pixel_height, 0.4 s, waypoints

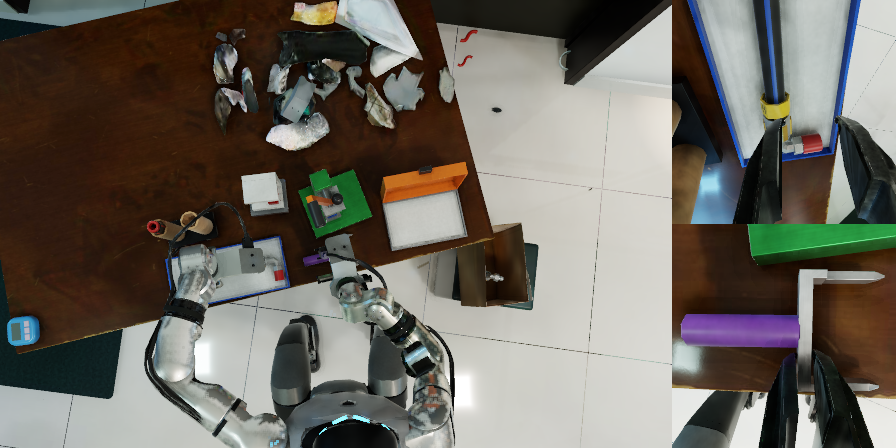R 7 1158 33, -17 85 50, 97 5 25, 8. L -249 1102 3, -1 99 -15, 19 -15 -97, 30. Camera 1189, 0 99 10, 100 0 0

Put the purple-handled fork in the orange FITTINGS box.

R343261058499500502492 L217277087500500500501
